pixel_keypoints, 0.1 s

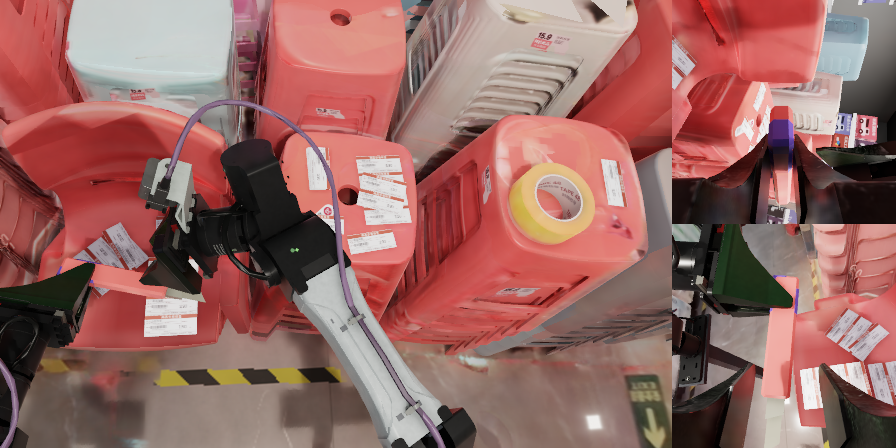R -236 44 646, -98 14 15, -2 -81 59, 54. L -335 67 666, 5 -79 61, 29 -57 -77, 16. Camera 975, 17 -36 -92

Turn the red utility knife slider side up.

R411549468317611483327527478 L214696517249572541250585520
